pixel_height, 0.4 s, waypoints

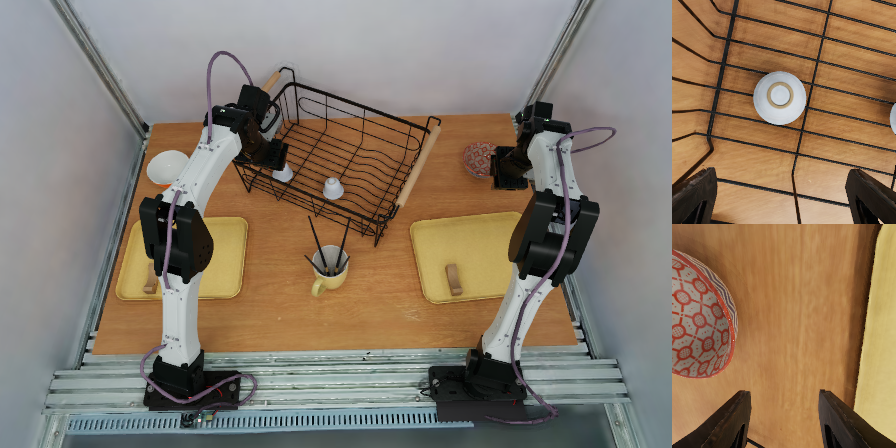R 376 844 592, -9 96 26, 0 26 -97, 37. L -182 806 632, 12 93 35, 97 -3 -24, 69. Camera 951, -2 87 49, 100 2 0

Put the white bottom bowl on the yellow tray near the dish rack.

R496170107510501491499 L272160133499497504501
